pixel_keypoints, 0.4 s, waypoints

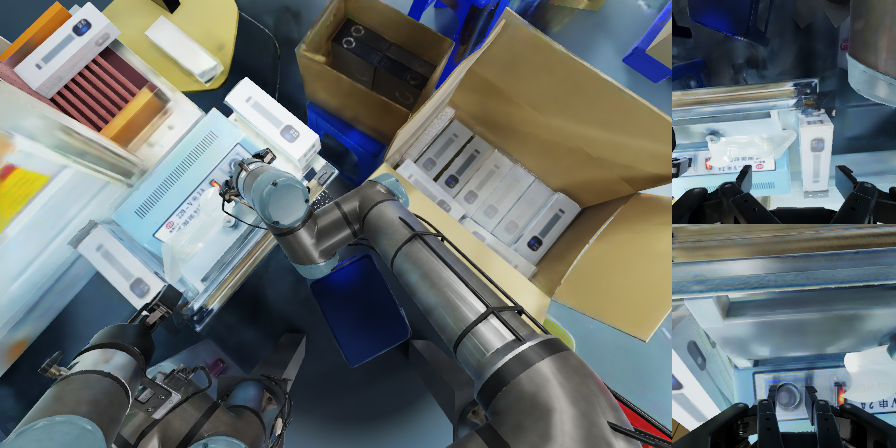R -213 -121 708, -45 -29 84, -69 71 -13, 34. L -310 141 523, -28 -19 94, -72 69 -8, 88. Camera 780, -2 -14 -99

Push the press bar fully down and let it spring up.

R422435448416409455400432456 L288689500
